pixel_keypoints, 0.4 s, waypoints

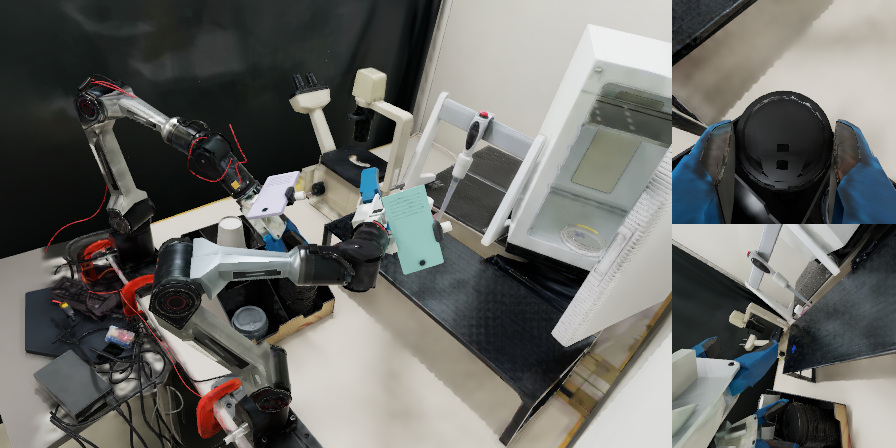R 94 -48 939, 29 -38 88, 29 91 29, 97. L -84 86 1039, 58 72 39, -20 58 -79, 83. Camera 847, 12 -79 -60

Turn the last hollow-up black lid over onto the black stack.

R532497500539427501553502499 L430503504457581507468540502
